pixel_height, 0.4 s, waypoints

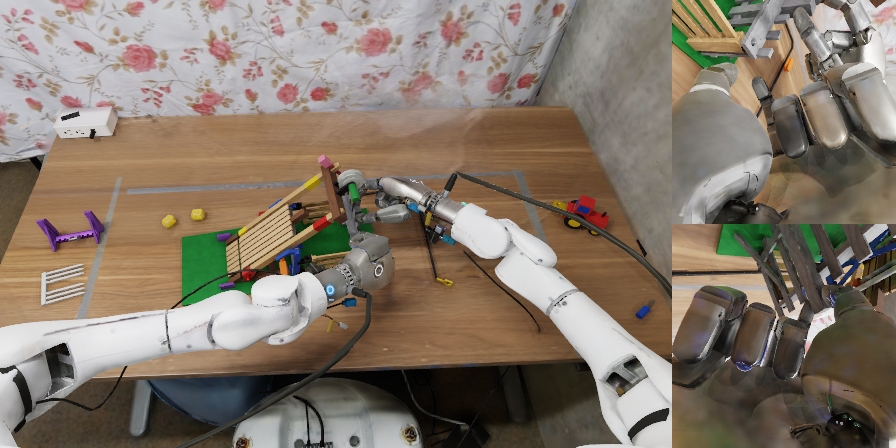R 44 772 557, -75 66 -7, 10 1 -100, 10, tips -39 -155 235, -39 -174 237, -19 -148 138, 2 -149 134, 22 -157 126. L 61 798 456, -15 64 75, 85 -31 43, 18, tips -69 155 224, -68 180 224, -35 155 127, -17 158 124, 2 165 116. Camera 896, 0 83 56, 100 0 0

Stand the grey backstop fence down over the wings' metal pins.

R356212120500500500490t500500500m500500500r500500500l500500500 L366260098500500500502t500500500i500499500
